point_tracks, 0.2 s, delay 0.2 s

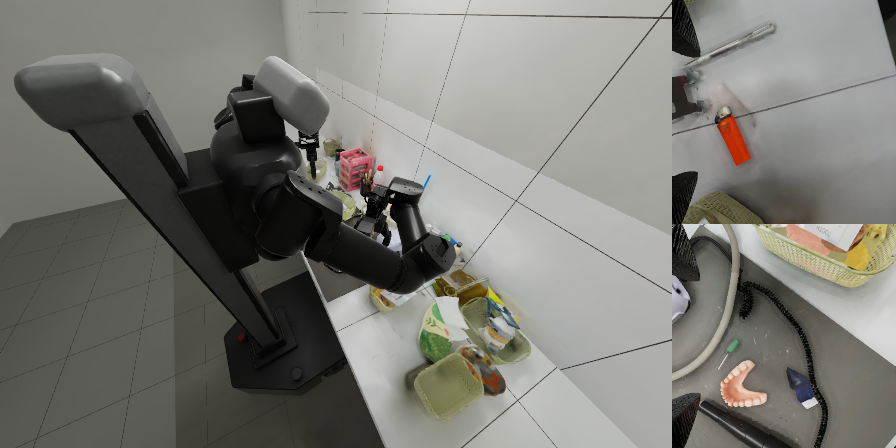R 143 88 879, 1 70 71, -90 -31 31, 92. L -134 -282 1241, 0 70 71, -16 -70 69, 92. Camera 810, 0 -70 -71
0: (373.4, 224.9, 0.794)
1: (383.0, 249.6, 0.862)
2: (357.5, 240.5, 0.897)
10: (311.8, 157.4, 1.156)
11: (312.6, 171.3, 1.280)
12: (314.3, 181.6, 1.202)

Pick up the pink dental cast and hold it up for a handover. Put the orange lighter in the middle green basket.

0: (361.4, 229.4, 0.821)
1: (370.2, 250.0, 0.901)
2: (347.9, 246.8, 0.913)
10: (312.0, 158.3, 1.166)
11: (310.2, 172.6, 1.285)
12: (317.2, 181.5, 1.217)
